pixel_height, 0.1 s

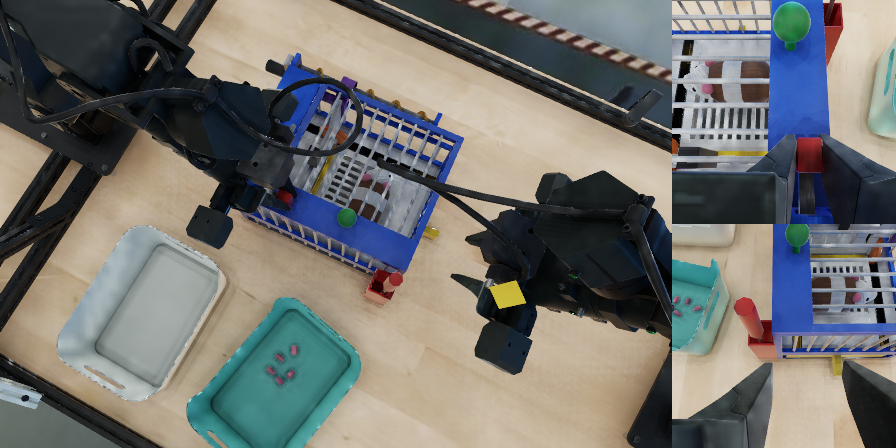R 135 506 77, -52 82 25, 42 0 91, 35. L -59 561 159, 52 82 -24, -43 0 -91, 12. Camera 732, 0 97 22, 100 0 0

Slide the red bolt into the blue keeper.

R471262226500500500501 L275193170500500500496
